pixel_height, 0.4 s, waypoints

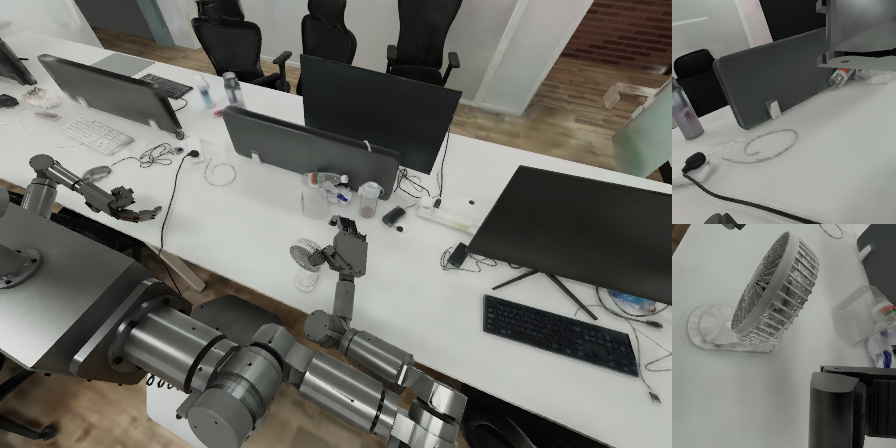R -22 729 428, -59 74 32, -60 -13 -79, 124, tips -61 -28 152, -102 -169 146, -78 -189 142, -6 -90 64. L -761 793 694, 34 39 86, 93 1 -37, 129, tips -62 47 147, -95 192 126, -74 219 119, -11 105 32. Camera 940, 1 81 58, 100 -1 0

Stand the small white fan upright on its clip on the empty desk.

R319251176498499500491t500495499i504505501m503504501r500500500 L139196147500500500500
